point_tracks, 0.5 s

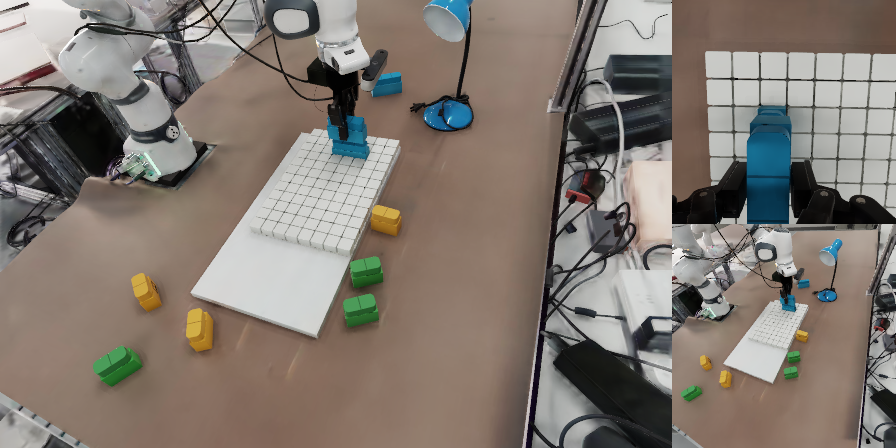R 28 -237 993, 11 65 76, -35 74 -58, 31. Camera 722, -12 -65 -75
0: (342.4, 84.4, 0.903)
1: (350.6, 122.3, 1.008)
2: (343.8, 134.7, 0.979)

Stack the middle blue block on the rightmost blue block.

0: (343.3, 88.3, 0.914)
1: (349.3, 129.4, 1.009)
2: (346.9, 134.2, 0.997)
